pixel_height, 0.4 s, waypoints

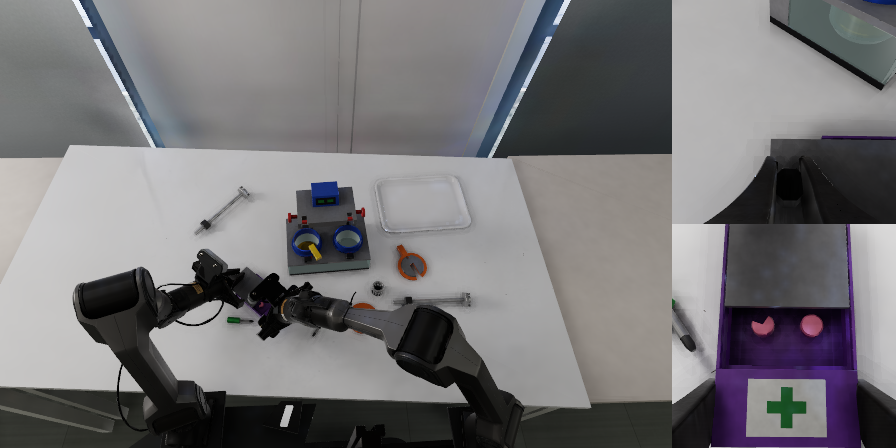R -134 937 359, -39 87 31, 64 0 77, 74. L -237 922 447, 53 56 63, 77 0 -64, 16. Camera 960, 1 84 55, 100 -1 0

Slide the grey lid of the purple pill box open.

R278311021500500499488 L230268038500499500487
